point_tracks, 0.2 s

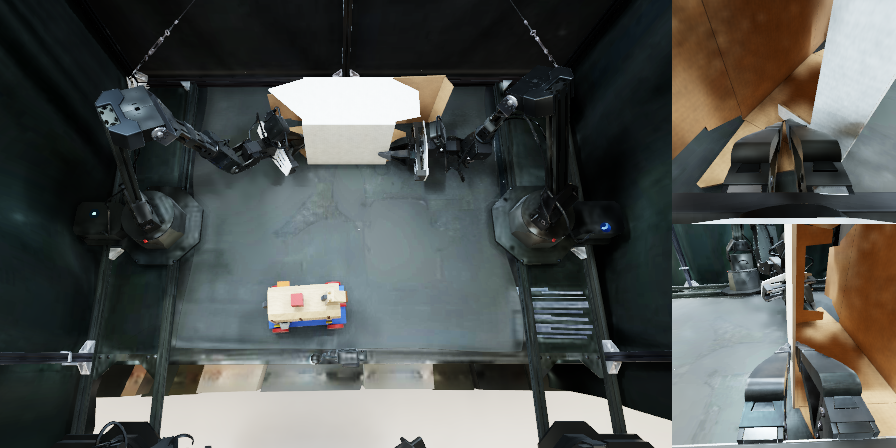R 117 -182 1057, -100 -1 -3, 0 -95 31, 3. L -80 -224 1109, 78 -35 52, 53 81 -25, 0. Camera 1022, 0 -30 -95
0: (429.5, 152.6, 1.061)
1: (382.5, 156.0, 1.054)
2: (382.2, 148.0, 1.061)
10: (266.9, 151.3, 1.047)
11: (307.9, 142.3, 1.107)
12: (304.1, 136.6, 1.112)

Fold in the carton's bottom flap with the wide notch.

0: (429.0, 154.3, 1.065)
1: (382.2, 158.2, 1.062)
2: (381.8, 151.2, 1.068)
10: (251.1, 155.7, 1.030)
11: (293.8, 144.5, 1.086)
12: (289.8, 138.8, 1.091)
